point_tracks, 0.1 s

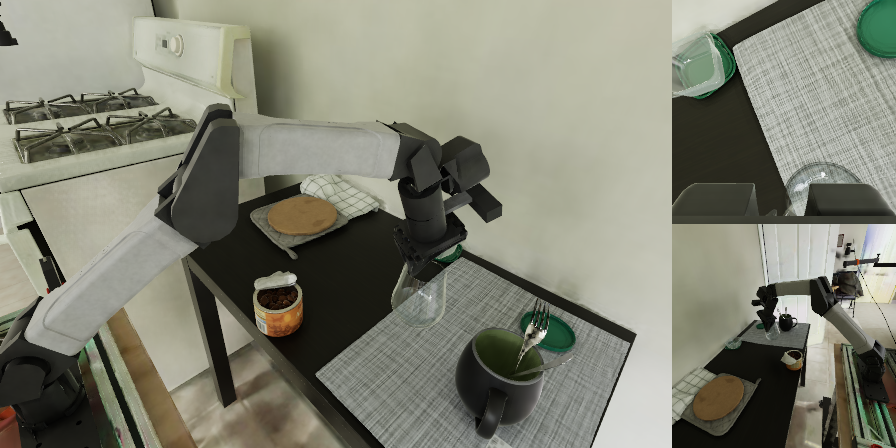R 133 80 613, 31 60 74, 33 66 -68, 7. Camera 490, 3 -85 -53
0: (399.2, 229.4, 0.525)
1: (407.9, 263.8, 0.622)
2: (415.1, 275.1, 0.604)

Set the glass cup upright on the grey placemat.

0: (405.4, 231.7, 0.522)
1: (417.8, 265.0, 0.618)
2: (423.5, 273.5, 0.604)
